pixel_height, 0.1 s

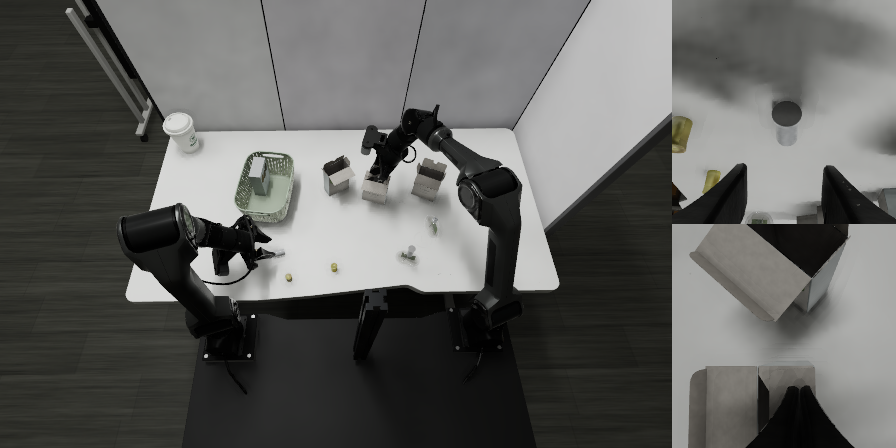R 104 809 620, -42 90 11, 28 1 96, 0. L -193 873 408, 59 79 18, -30 1 95, 41. Camera 934, -1 88 48, 100 1 0

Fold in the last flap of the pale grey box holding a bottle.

R372175114503501501500 L268248061500500500502
